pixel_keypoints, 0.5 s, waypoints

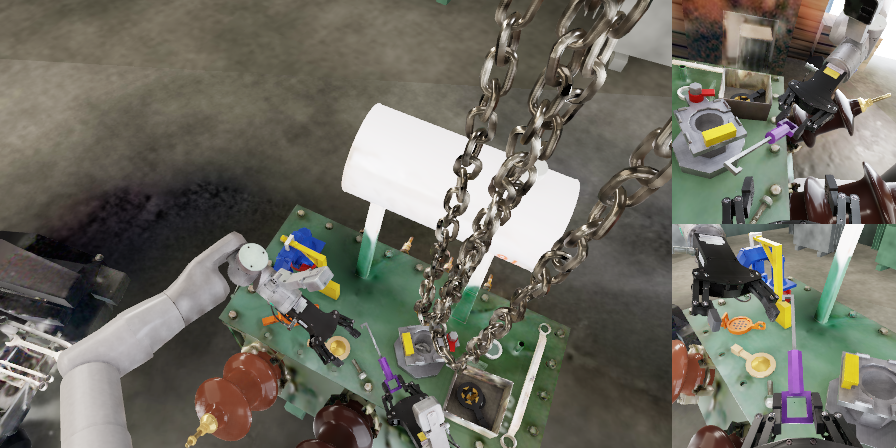R 117 325 956, -40 -55 73, 90 -38 20, 27. L 19 247 967, 77 64 5, -46 60 -65, 69. Camera 1107, 0 -52 -86

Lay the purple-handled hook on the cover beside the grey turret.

R587796546558744567566739561 L470619512492704550516650541
